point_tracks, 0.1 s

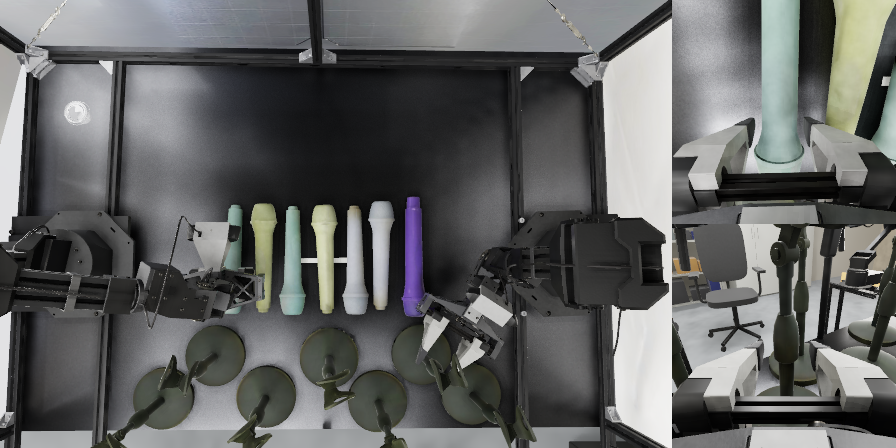R 169 248 794, -54 84 -7, -84 -54 5, 46. L -205 109 894, -1 -2 100, 100 0 1, 48. Camera 927, 1 -8 -100
0: (469.7, 308.1, 0.803)
1: (449.6, 377.3, 0.792)
2: (417.6, 356.3, 0.795)
10: (216.2, 289.8, 0.774)
11: (249.0, 279.7, 0.895)
12: (213.9, 279.9, 0.894)

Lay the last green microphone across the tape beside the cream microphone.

0: (470.3, 307.3, 0.802)
1: (450.4, 376.7, 0.791)
2: (417.8, 355.3, 0.794)
10: (216.1, 289.6, 0.774)
11: (249.1, 279.5, 0.895)
12: (213.7, 279.7, 0.894)
